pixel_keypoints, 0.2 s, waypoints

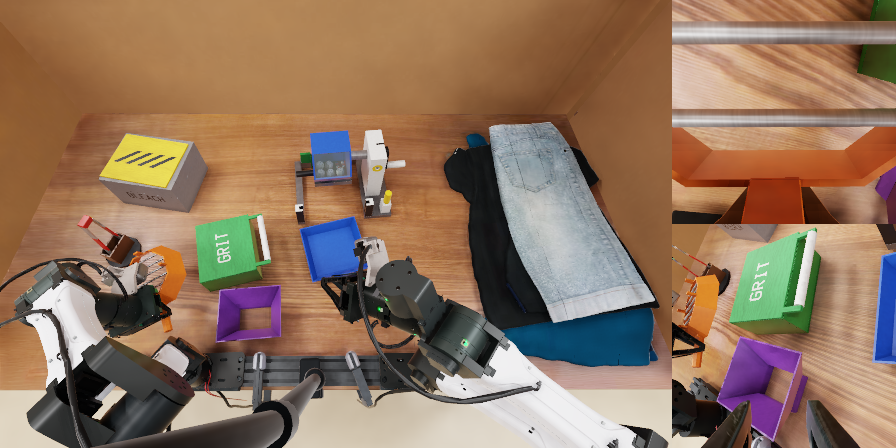R -7 106 607, -74 -18 65, 67 -5 74, 27. L -373 191 714, 23 29 93, 88 -46 -7, 16. Camera 805, 0 -46 -89

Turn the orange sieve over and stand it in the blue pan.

R566600487494590450509573467 L284611467343598470336602475
